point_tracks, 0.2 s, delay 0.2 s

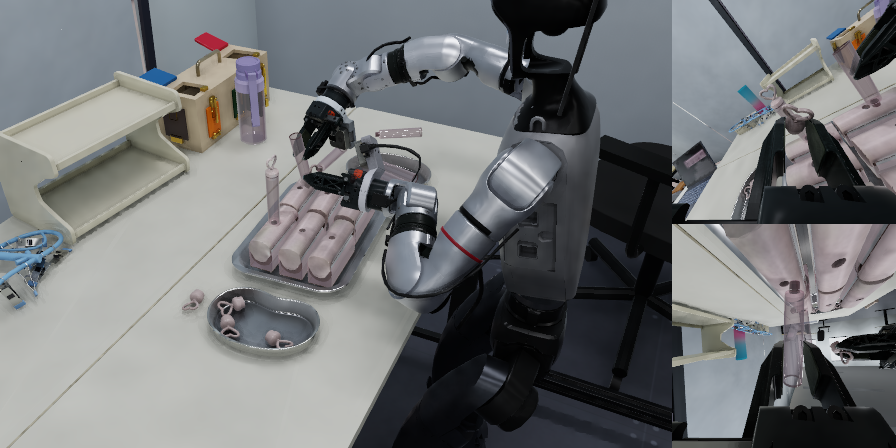R -61 -126 1202, -51 84 -21, 74 30 -60, 20. L -39 -72 1097, -92 -23 31, 31 4 95, 21. Camera 735, 0 -81 -58
0: (336.2, 99.2, 1.227)
1: (294.0, 150.4, 1.214)
2: (310.0, 155.7, 1.190)
10: (381.8, 195.8, 1.060)
11: (316.3, 180.7, 1.117)
12: (307.7, 178.2, 1.078)

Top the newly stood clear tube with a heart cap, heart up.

0: (335.9, 98.8, 1.228)
1: (295.6, 150.6, 1.212)
2: (307.2, 154.6, 1.194)
10: (390.8, 173.8, 1.056)
11: (335.8, 179.3, 1.141)
12: (325.6, 184.6, 1.118)
